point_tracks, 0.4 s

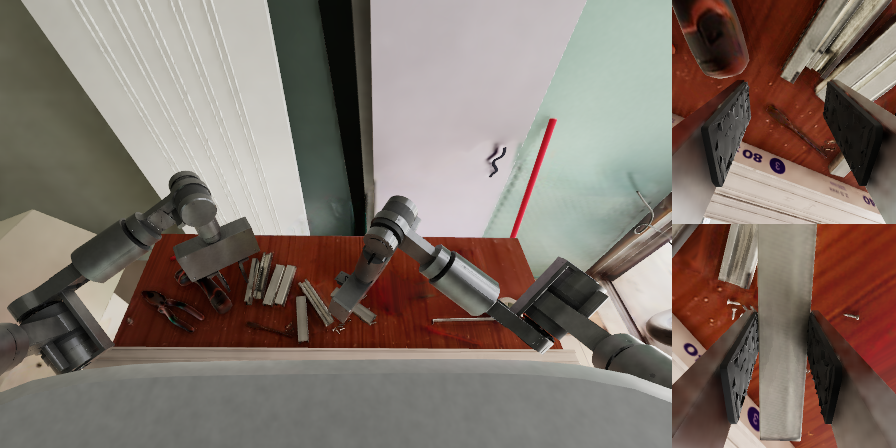R 37 197 807, -12 53 84, 60 -63 49, 25. L -257 148 823, 7 70 71, 86 -41 31, 42. Base. Head 0 52. Camera 855, 0 -61 -79
0: (359.4, 284.6, 0.706)
1: (345.3, 309.2, 0.796)
2: (355.8, 295.6, 0.818)
10: (220.7, 252.1, 0.737)
11: (247.6, 276.1, 0.832)
12: (224.5, 287.3, 0.813)
base: (0.000, 0.000, 0.000)
head: (0.000, 0.899)

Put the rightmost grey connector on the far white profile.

0: (390.8, 315.7, 0.666)
1: (375.5, 336.5, 0.757)
2: (377.2, 328.4, 0.769)
10: (269.4, 267.1, 0.718)
11: (290.3, 293.3, 0.808)
12: (265.8, 299.4, 0.798)
head: (0.000, 0.898)
